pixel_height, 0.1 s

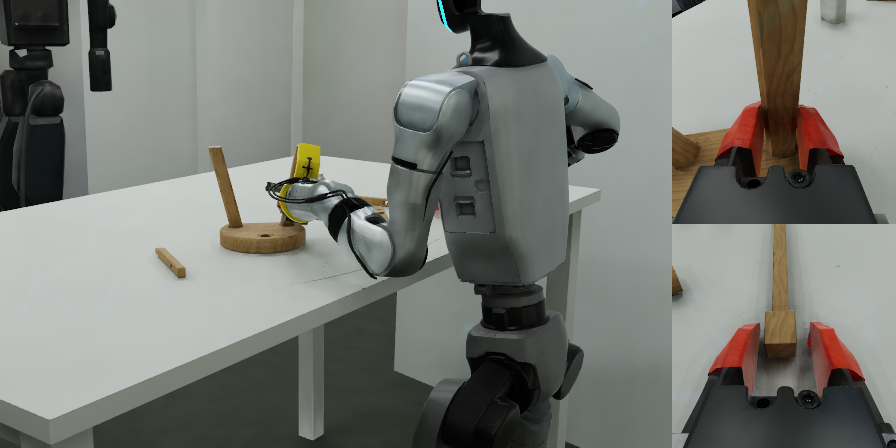R 171 339 1615, -78 42 46, 51 2 86, 32. L -70 295 1402, -21 26 94, 96 21 16, 19. Camera 352, 0 23 97, 100 -1 0

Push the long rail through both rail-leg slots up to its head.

R426207011500499499468 L291205057500500500481
